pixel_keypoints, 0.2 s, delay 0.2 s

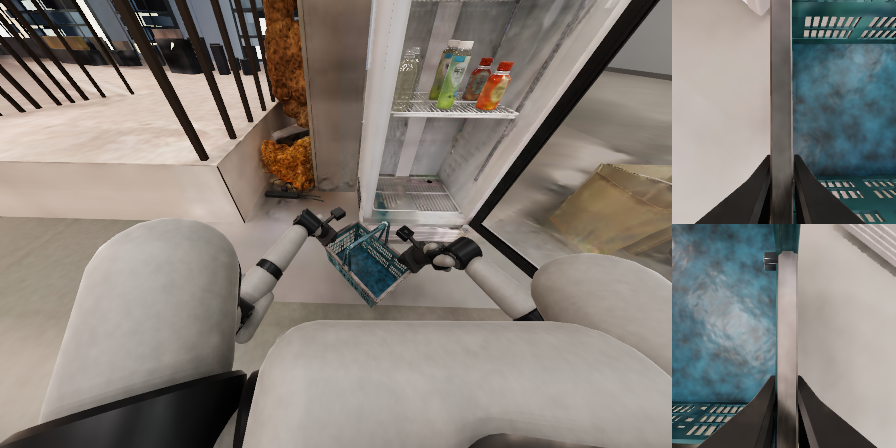R 240 131 687, -34 29 90, 79 -44 44, 12. L -14 61 760, 41 38 83, 62 55 -56, 13. Base. Camera 813, 0 -70 -71

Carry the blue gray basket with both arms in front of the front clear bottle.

R602538528573550523577546516 L493509493507526504503522493 B500500500
